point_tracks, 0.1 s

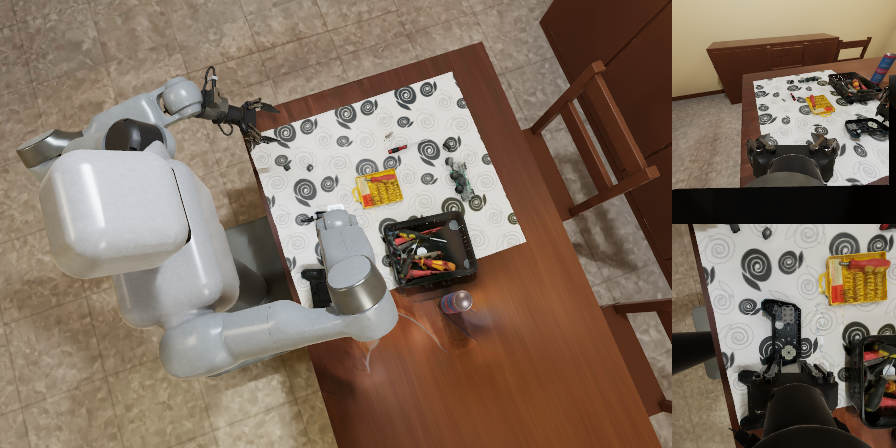R 10 76 1423, 0 21 98, 98 -17 3, 34. L -165 -280 1385, 80 10 59, 5 97 -23, 89. Camera 1454, 0 -22 -98
0: (339.4, 242.7, 1.305)
1: (330.3, 251.3, 1.422)
2: (348.3, 248.1, 1.423)
10: (240.4, 116.8, 1.314)
11: (279.1, 144.3, 1.373)
12: (278.3, 109.2, 1.398)

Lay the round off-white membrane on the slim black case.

0: (339.8, 239.2, 1.311)
1: (330.8, 248.3, 1.427)
2: (348.2, 245.2, 1.429)
